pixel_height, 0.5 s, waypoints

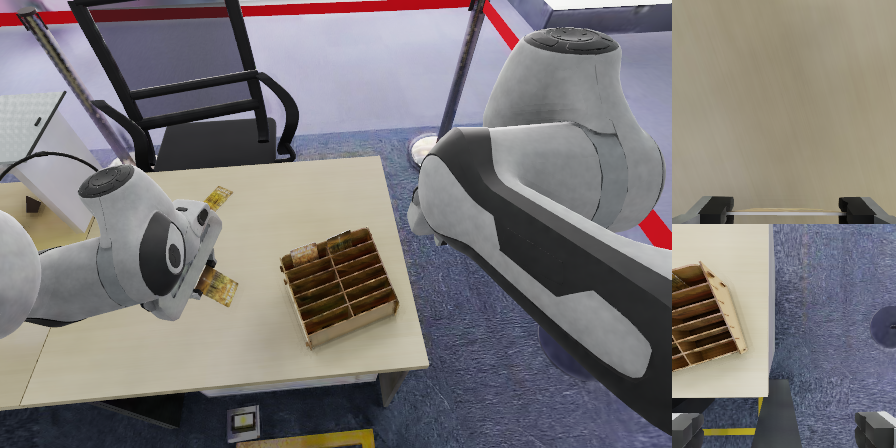R 194 428 293, 2 100 0, 100 -2 9, 78. L -263 599 316, 11 99 3, 22 -6 97, 53. Camera 739, -1 81 59, 100 1 0

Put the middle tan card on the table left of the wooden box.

L203294067492464487497
